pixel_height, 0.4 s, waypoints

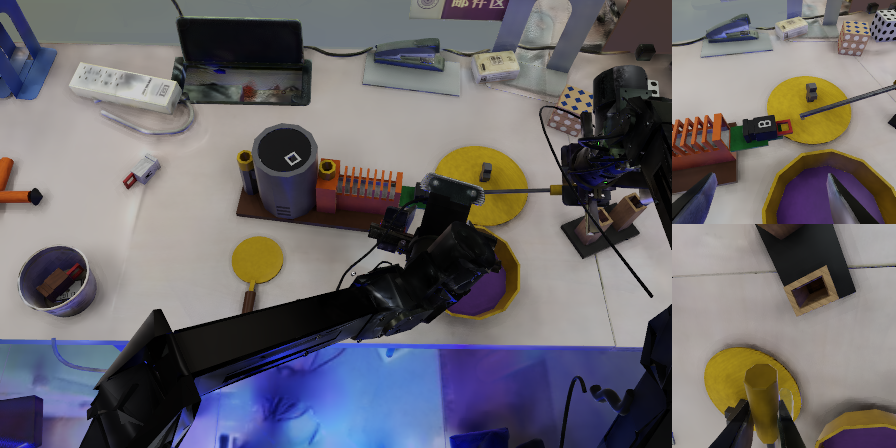R 350 721 448, 4 97 26, -4 26 -97, 15. L 151 691 379, 27 50 82, 95 1 -31, 75. Camera 840, 1 88 47, 100 -1 0

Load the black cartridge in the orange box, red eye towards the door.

R564191114500501500485 L443225159500507499501
